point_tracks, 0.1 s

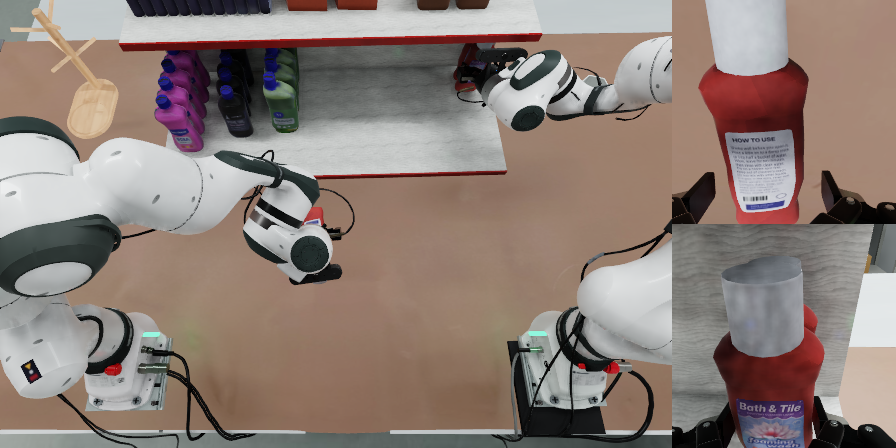R 404 -462 1167, -7 -65 76, 100 -6 4, 65. L -64 28 1075, -6 -7 100, -99 14 -5, 88. Camera 1044, 0 -36 -93
0: (489.5, 81.0, 1.076)
1: (460.3, 66.1, 1.166)
2: (488.9, 64.7, 1.169)
10: (312.0, 239.2, 0.956)
11: (292.0, 237.1, 1.073)
12: (332.0, 231.5, 1.078)

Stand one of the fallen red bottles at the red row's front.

0: (489.1, 83.3, 1.082)
1: (456.4, 68.6, 1.171)
2: (493.0, 66.7, 1.174)
10: (312.3, 241.2, 0.966)
11: (293.4, 239.5, 1.085)
12: (333.2, 234.4, 1.088)
